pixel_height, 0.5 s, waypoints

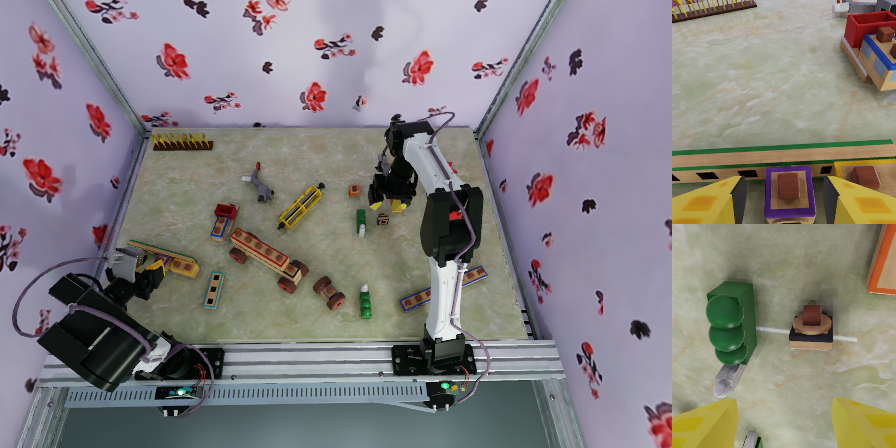R 151 816 507, -19 97 -17, 98 20 6, 48. L -453 847 352, 26 41 88, 95 5 -31, 40. Camera 912, 2 88 48, 100 -2 0

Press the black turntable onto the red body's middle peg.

R388206077503494495499 L151262064501500500499
